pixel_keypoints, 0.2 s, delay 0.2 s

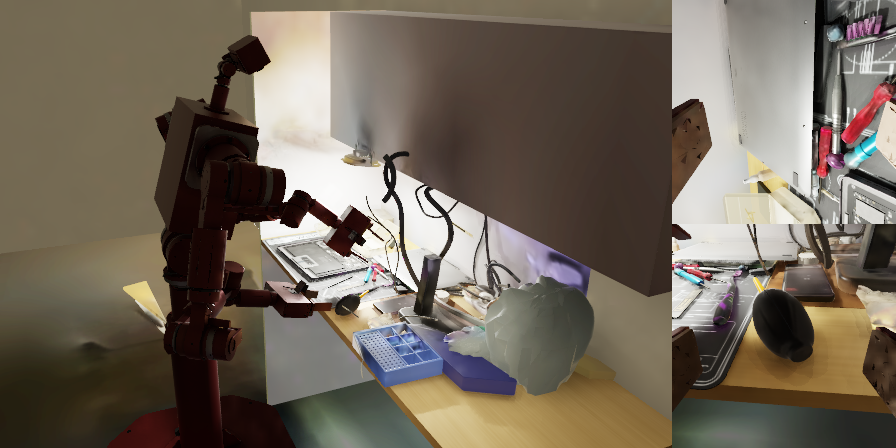R -44 211 1749, 85 9 52, 47 31 -83, 74. L 112 77 1965, 75 54 37, -60 80 4, 74. Camera 858, 0 -94 -34

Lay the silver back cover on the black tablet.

done
